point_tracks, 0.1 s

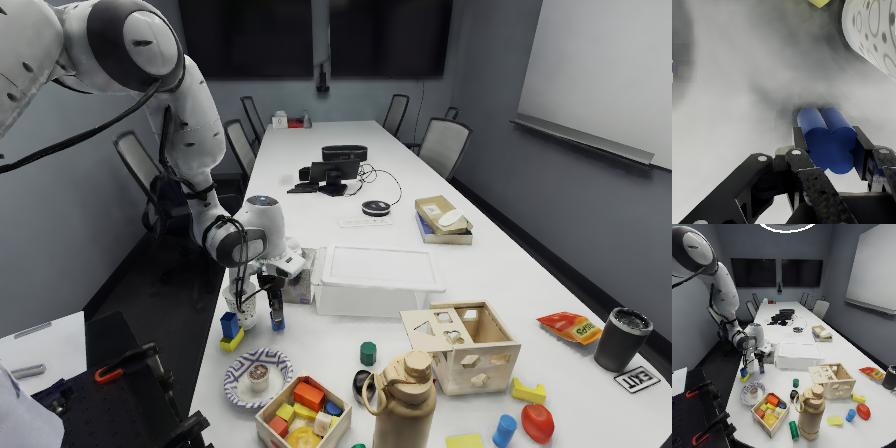R -160 251 883, 1 89 46, -29 -44 85, 36. Camera 664, 0 -89 -46
0: (272.7, 280.8, 0.828)
1: (278.5, 323.8, 0.859)
2: (275.6, 309.7, 0.907)

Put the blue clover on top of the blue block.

0: (270.7, 271.4, 0.811)
1: (275.8, 311.0, 0.858)
2: (274.5, 306.1, 0.874)
